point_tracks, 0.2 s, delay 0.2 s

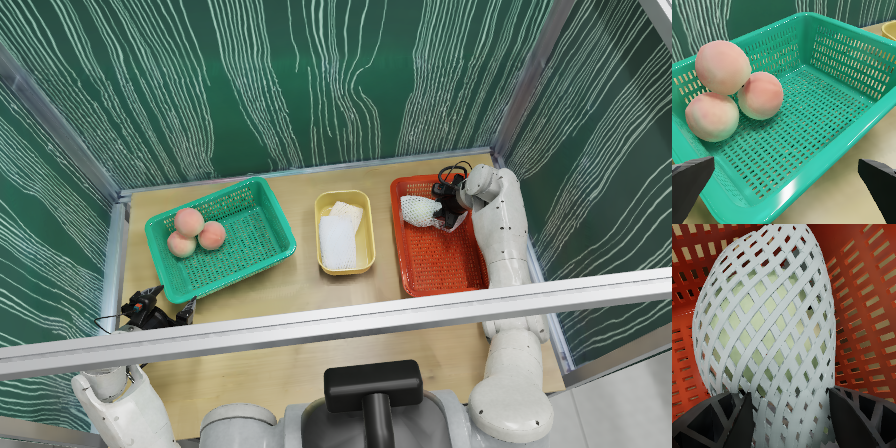R 280 -42 1334, -33 18 93, 26 -93 27, 33. L -367 166 1113, 27 -44 86, 95 29 -15, 80. Camera 1231, -2 -46 -89
0: (462.7, 199.0, 1.223)
1: (435.8, 217.9, 1.327)
2: (439.7, 200.1, 1.342)
10: (144.7, 328.8, 1.010)
11: (195.9, 303.0, 1.106)
12: (157.0, 289.6, 1.121)

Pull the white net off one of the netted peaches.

0: (463.1, 197.7, 1.218)
1: (437.3, 211.0, 1.326)
2: (438.8, 204.3, 1.332)
10: (143.9, 325.1, 1.009)
11: (196.5, 300.7, 1.102)
12: (158.3, 285.9, 1.119)
